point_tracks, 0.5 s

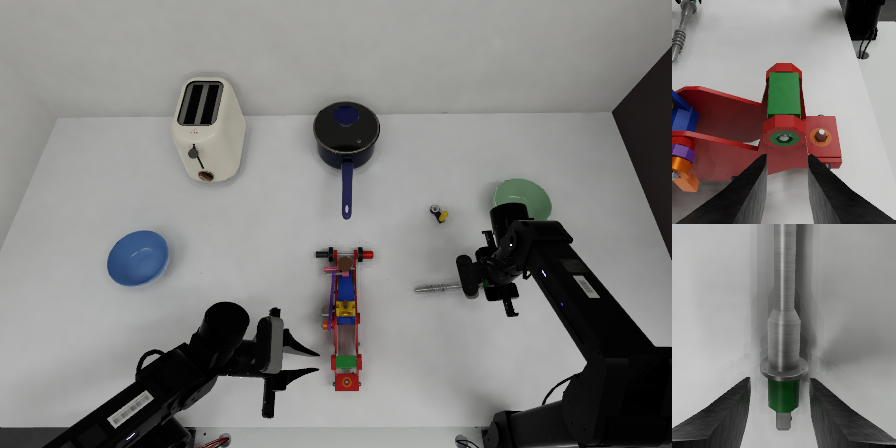R 322 124 804, 6 42 91, -8 -90 42, 34. L -40 242 662, 88 21 42, 0 89 -45, 20. Camera 805, -1 -44 -90
0: (507.7, 264.3, 0.695)
1: (491.1, 294.8, 0.793)
2: (484.7, 270.3, 0.816)
10: (245.2, 358.2, 0.612)
11: (312.6, 374.8, 0.653)
12: (313.1, 350.5, 0.671)

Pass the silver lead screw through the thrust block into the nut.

0: (506.2, 265.6, 0.704)
1: (489.7, 294.3, 0.803)
2: (484.0, 272.1, 0.823)
10: (245.2, 358.3, 0.612)
11: (312.5, 375.0, 0.653)
12: (313.1, 350.4, 0.672)
